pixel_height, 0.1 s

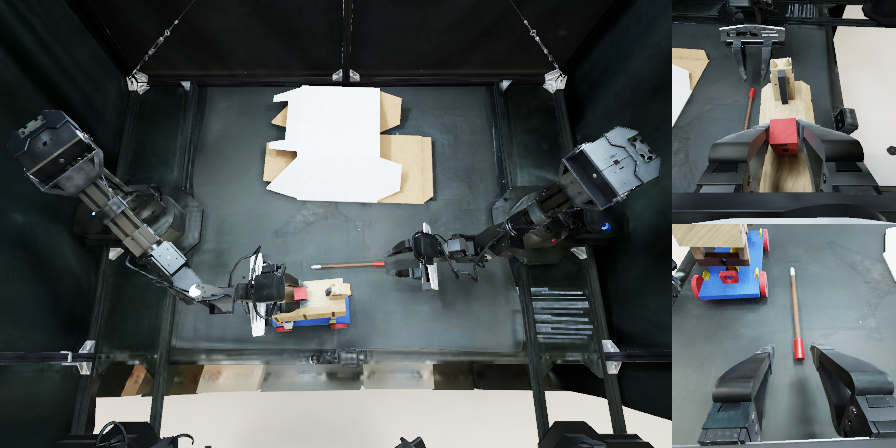R 124 976 208, -88 47 -5, -5 1 100, 34. L -68 844 118, 83 56 7, 8 1 -100, 22. Camera 1022, 0 95 30, 100 0 0

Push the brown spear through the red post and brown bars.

R389262043501501499501 L303298177500503500478
